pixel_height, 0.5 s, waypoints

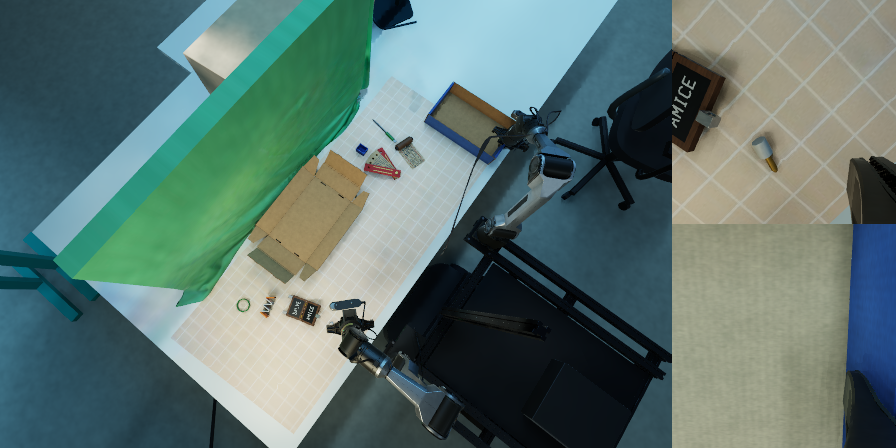R 677 1176 576, 13 98 13, 80 -3 -61, 13. L 46 1074 -89, -1 98 20, 99 -1 11, 3. Camera 1218, 0 98 21, 100 0 0

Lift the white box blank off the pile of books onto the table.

R509139091501499501515 L340297157515535528511
